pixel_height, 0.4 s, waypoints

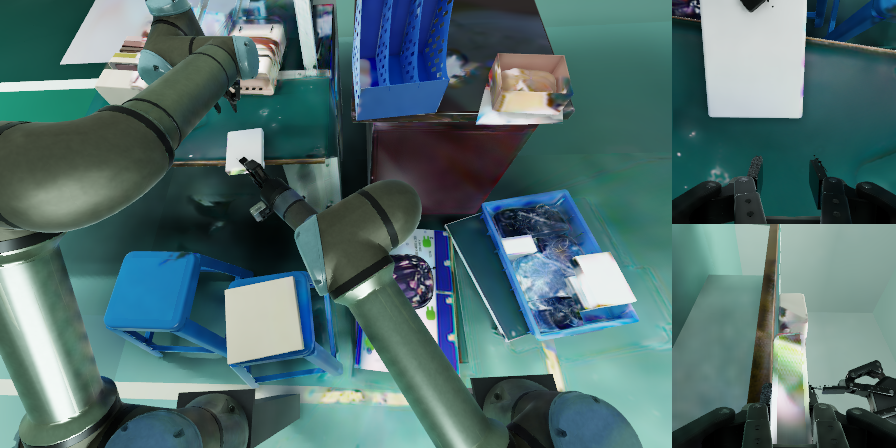R -305 738 550, -70 0 72, 0 -100 -1, 27. L -356 663 697, -1 99 11, -99 0 -10, 41. Camera 753, -6 90 43, 100 6 0

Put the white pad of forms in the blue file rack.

R241151082496503500473 L181102130500500500501
